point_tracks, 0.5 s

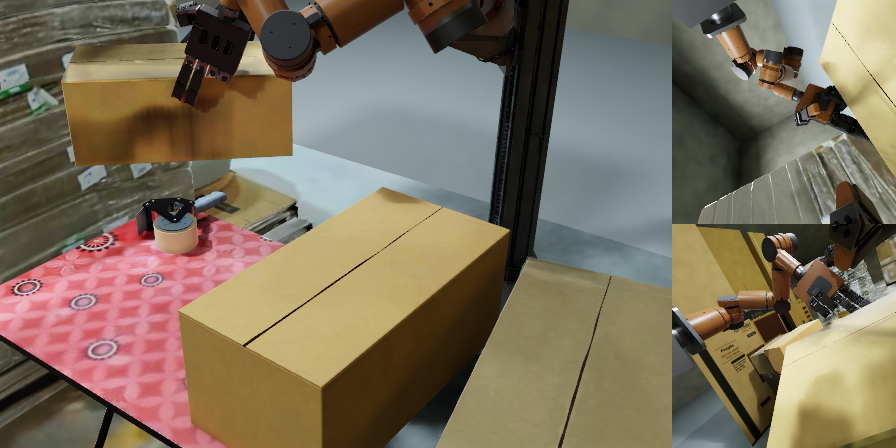R -296 -525 2115, 15 50 -86, 33 -84 -43, 150, tips -93 -45 167, -192 -207 93, -166 -230 93, -37 -90 43, -18 -109 36. L -326 -460 1902, -14 -54 83, 22 80 56, 151, tips -97 45 167, -192 209 92, -167 233 91, -37 90 42, -18 109 35. Base. Camera 946, 0 -87 -49
0: (225.8, 19.2, 2.218)
1: (219.0, 60.3, 2.151)
2: (235.6, 1.0, 2.078)
3: (-0.093, -0.045, 0.167)
4: (-0.192, -0.207, 0.093)
5: (-0.166, -0.230, 0.093)
6: (-0.037, -0.090, 0.043)
7: (-0.018, -0.109, 0.036)
10: (203.0, 53.6, 1.802)
11: (213.5, 68.1, 1.949)
12: (191.7, 2.6, 1.854)
13: (-0.097, 0.045, 0.167)
14: (-0.192, 0.209, 0.092)
15: (-0.167, 0.233, 0.091)
16: (-0.037, 0.090, 0.042)
17: (-0.018, 0.109, 0.035)
base: (0.000, 0.000, 0.000)

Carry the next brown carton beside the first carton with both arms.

5: (-0.165, -0.230, 0.093)
6: (-0.038, -0.091, 0.042)
7: (-0.019, -0.109, 0.035)
10: (203.0, 53.6, 1.802)
11: (213.4, 68.1, 1.949)
12: (191.7, 2.6, 1.854)
13: (-0.096, 0.046, 0.167)
16: (-0.037, 0.091, 0.042)
base: (-0.004, 0.025, 0.041)
